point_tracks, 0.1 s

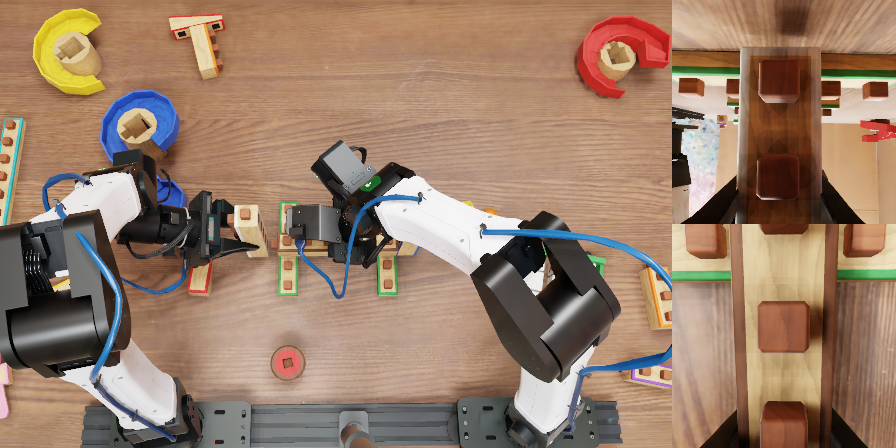R 4 32 911, -26 30 92, -1 -95 31, 31. L -129 19 862, 85 13 51, -4 -95 31, 31. Camera 910, 2 -31 -95
0: (360.3, 221.4, 0.801)
1: (338.4, 259.6, 0.903)
2: (338.0, 228.9, 0.919)
10: (172.6, 226.1, 0.800)
11: (251.3, 220.3, 0.870)
12: (251.1, 252.5, 0.854)

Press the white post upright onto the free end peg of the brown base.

0: (360.3, 221.4, 0.801)
1: (338.3, 250.1, 0.908)
2: (338.1, 238.2, 0.914)
10: (172.8, 226.5, 0.801)
11: (251.6, 230.2, 0.865)
12: (251.5, 242.8, 0.858)
